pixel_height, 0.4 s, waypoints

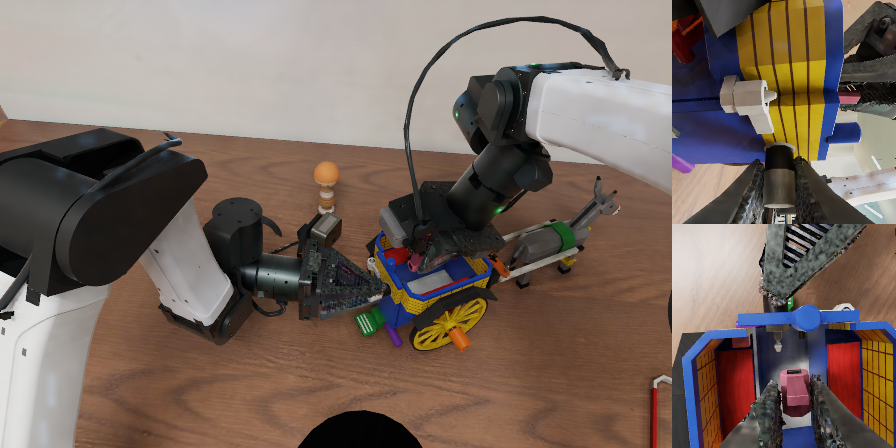R 123 431 364, -38 93 -2, -41 -15 90, 15. L 57 463 337, 99 5 -11, 4 -99 -13, 15. Camera 567, 2 71 70, 100 -3 0

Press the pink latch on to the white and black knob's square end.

R424264131497502500497 L371290104500500500494
